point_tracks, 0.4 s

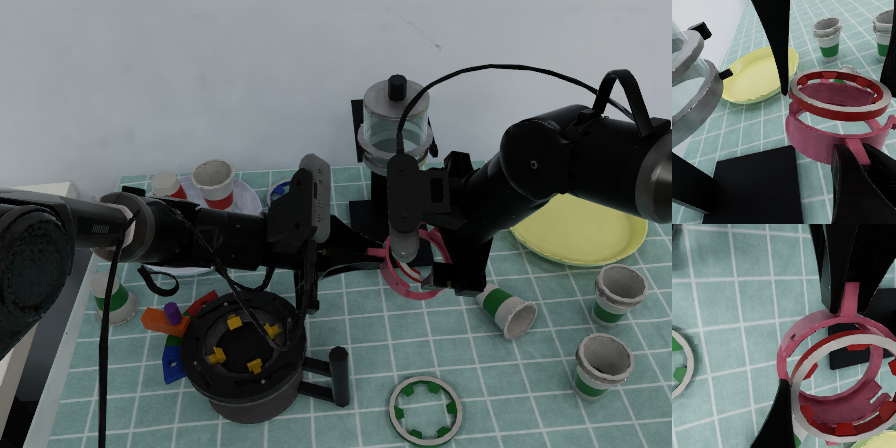R 102 24 609, -27 39 88, 1 -91 40, 76. L 37 34 628, 93 16 32, 0 90 -43, 10. Camera 586, -4 -68 -73
0: (487.7, 199.3, 0.504)
1: (433.6, 289.8, 0.590)
2: (428.0, 206.5, 0.629)
10: (264.1, 238.4, 0.589)
11: (370.1, 267.3, 0.621)
12: (369.5, 242.3, 0.634)

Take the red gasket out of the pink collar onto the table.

0: (471.0, 278.2, 0.436)
1: (436.6, 382.6, 0.513)
2: (407.5, 293.3, 0.557)
10: (264.1, 238.4, 0.589)
11: (370.0, 263.1, 0.623)
12: (369.6, 246.3, 0.632)
